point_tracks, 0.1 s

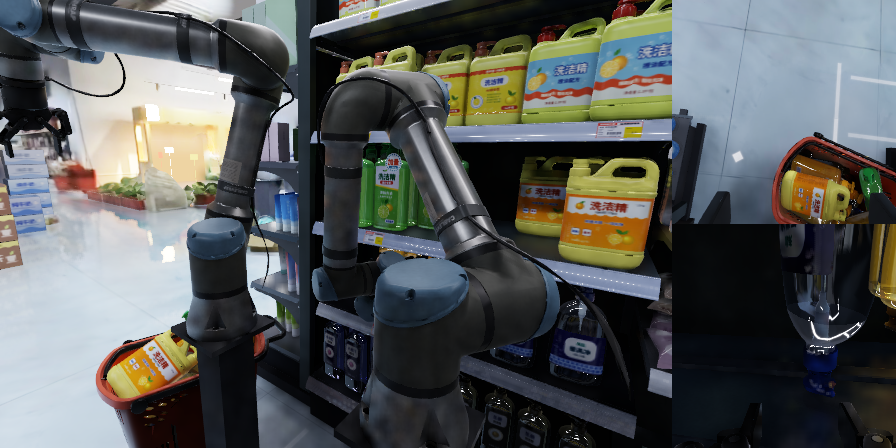R 301 107 1032, 72 -33 61, -68 -16 72, 54. L -713 -165 800, -24 85 47, 53 -29 80, 88. Camera 538, 0 -98 -21
0: (411.4, 275.5, 0.959)
1: (445.2, 261.8, 1.006)
2: (423.7, 256.2, 1.059)
10: (26.1, 102.9, 0.744)
11: (62.4, 151.7, 0.843)
12: (6.2, 157.4, 0.757)

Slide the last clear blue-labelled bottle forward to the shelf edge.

0: (412.0, 275.3, 0.964)
1: (445.0, 261.4, 1.013)
2: (423.5, 256.2, 1.065)
10: (26.2, 103.0, 0.744)
11: (62.5, 151.7, 0.843)
12: (6.3, 157.5, 0.757)
